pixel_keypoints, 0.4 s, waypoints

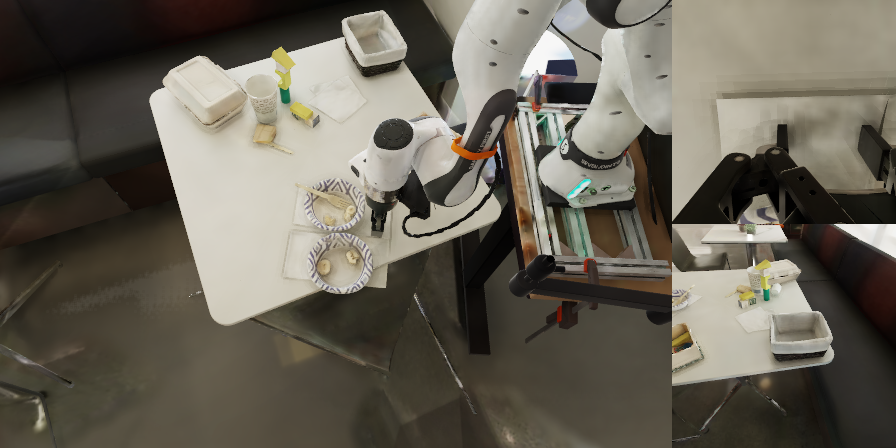R 102 -5 1091, -1 46 89, -14 88 -45, 56. Camera 975, 0 -46 -89

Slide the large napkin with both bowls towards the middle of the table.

R529375583529402573525433578
